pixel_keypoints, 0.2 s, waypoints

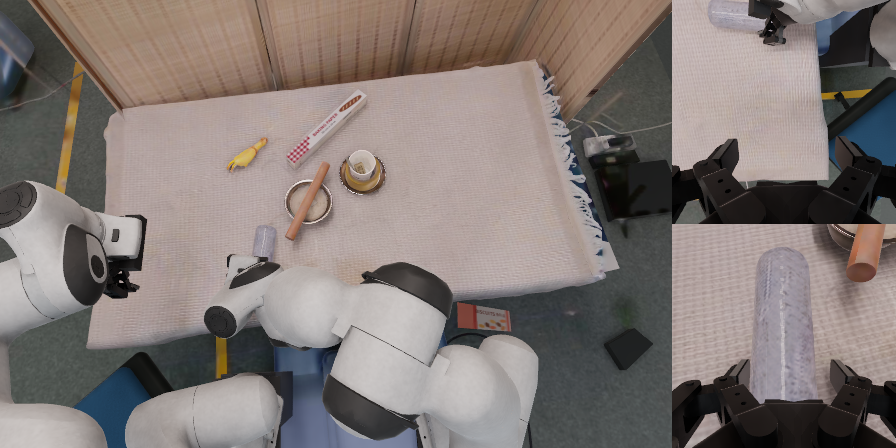R -197 124 1125, 8 -20 98, 99 8 -6, 72. L -395 80 831, 3 32 95, 4 95 -32, 85. Camera 1138, -2 -32 -95

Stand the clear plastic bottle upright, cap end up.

R413589510415565507434567511 L268536500
